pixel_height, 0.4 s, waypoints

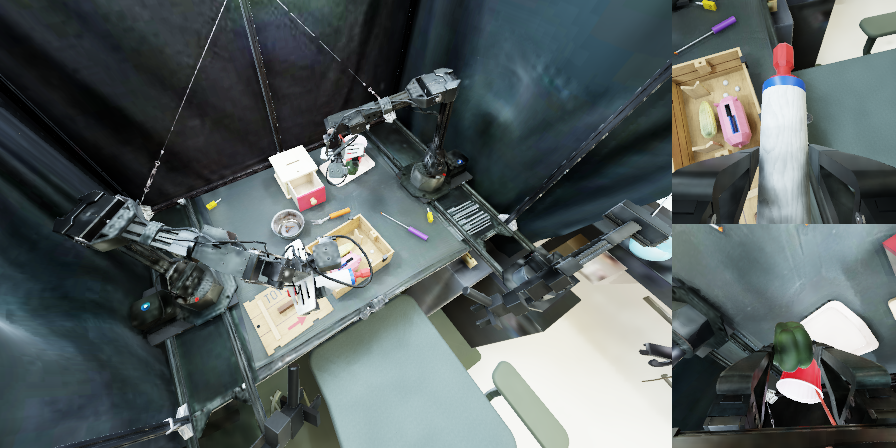R 51 693 677, 32 94 15, -94 29 20, 40. L -26 577 195, 56 82 15, 26 -1 -96, 39. Camera 837, 0 85 52, 100 0 0

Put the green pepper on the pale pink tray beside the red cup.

R347161094500484499460 L326282260500500500461
